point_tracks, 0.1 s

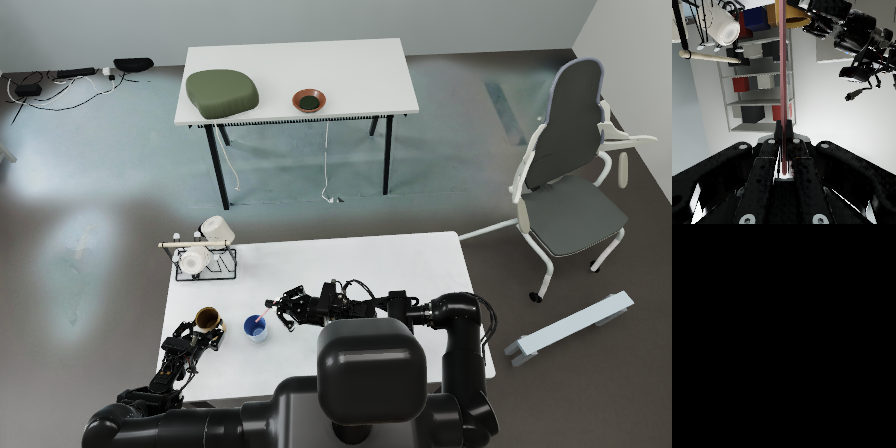R -178 216 1097, -97 -10 22, -22 78 -59, 5. L -391 296 1261, 20 -51 83, 97 20 -12, 71. Camera 1308, 0 -54 -84
0: (312.5, 310.7, 1.070)
1: (271.5, 299.9, 1.104)
2: (268.5, 308.1, 1.090)
10: (190.8, 349.1, 1.161)
11: (223.8, 322.6, 1.256)
12: (196.5, 316.1, 1.266)

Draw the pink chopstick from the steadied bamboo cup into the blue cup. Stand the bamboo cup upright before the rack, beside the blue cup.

0: (312.4, 310.7, 1.071)
1: (271.1, 300.8, 1.103)
2: (268.8, 307.4, 1.091)
10: (190.8, 349.4, 1.162)
11: (217.6, 321.4, 1.259)
12: (202.6, 317.9, 1.265)
